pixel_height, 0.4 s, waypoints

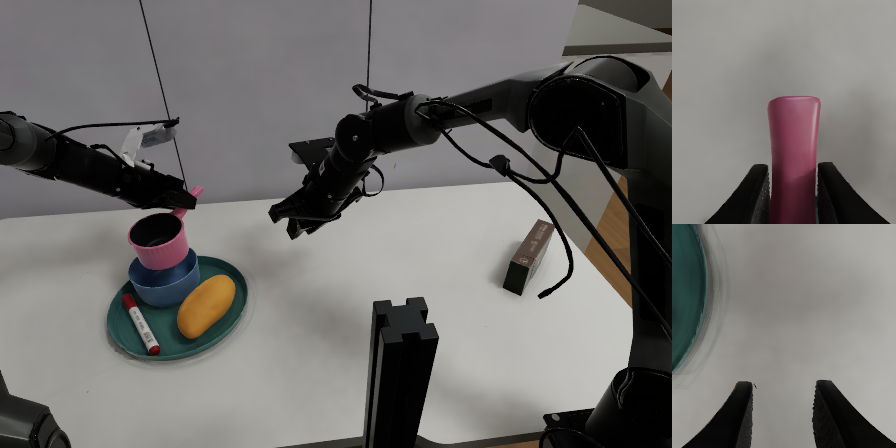R -57 437 561, -43 87 25, 76 20 62, 26. L -261 424 617, 57 68 46, 81 -38 -45, 20. Camera 563, 0 61 79, 100 0 0

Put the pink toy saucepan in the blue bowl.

R301228126500500500501 L184210136498513499481
